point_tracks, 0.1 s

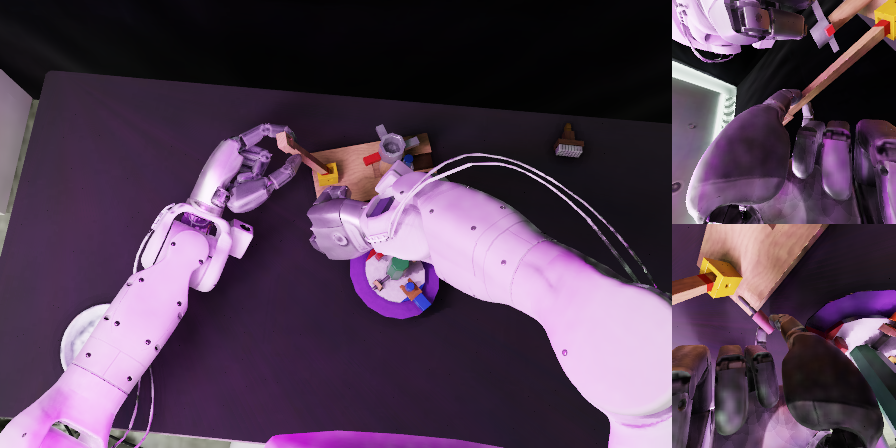R 4 -4 935, -8 -27 96, 99 -14 4, 13, tips -43 -85 195, -41 -106 196, -24 -78 97, -4 -79 90, 16 -86 80. L -57 -105 836, 96 -23 15, -26 -92 30, 9, tips -39 91 190, -40 108 191, -24 82 99, -5 83 92, 16 87 82. Camera 953, 0 -26 -97
0: (345.0, 243.8, 0.820)
1: (328.0, 222.9, 0.935)
2: (348.3, 220.1, 0.936)
3: (-0.043, -0.085, 0.195)
4: (-0.041, -0.106, 0.196)
5: (-0.024, -0.078, 0.097)
6: (-0.004, -0.079, 0.090)
7: (0.016, -0.086, 0.080)
10: (213.7, 168.4, 0.817)
11: (294.2, 141.9, 0.840)
12: (299.1, 159.5, 0.831)
13: (-0.039, 0.091, 0.190)
14: (-0.040, 0.108, 0.191)
15: (-0.024, 0.082, 0.099)
16: (-0.005, 0.083, 0.092)
17: (0.016, 0.087, 0.082)

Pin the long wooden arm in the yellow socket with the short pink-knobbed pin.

0: (345.1, 242.3, 0.821)
1: (332.1, 221.0, 0.935)
2: (344.4, 219.3, 0.936)
10: (213.8, 168.3, 0.817)
11: (295.1, 144.6, 0.839)
12: (298.5, 156.8, 0.833)
